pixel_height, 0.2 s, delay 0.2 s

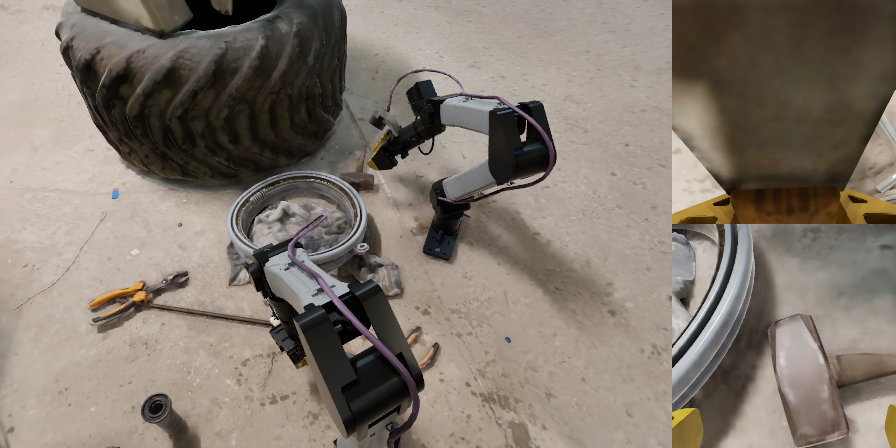R 106 684 818, -76 65 8, 28 21 94, 74. L -39 729 304, 21 96 -16, 81 -8 58, 32. Camera 799, 0 76 65, 100 0 0

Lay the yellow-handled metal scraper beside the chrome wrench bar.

R380158105516479493501 L319378051484515501468
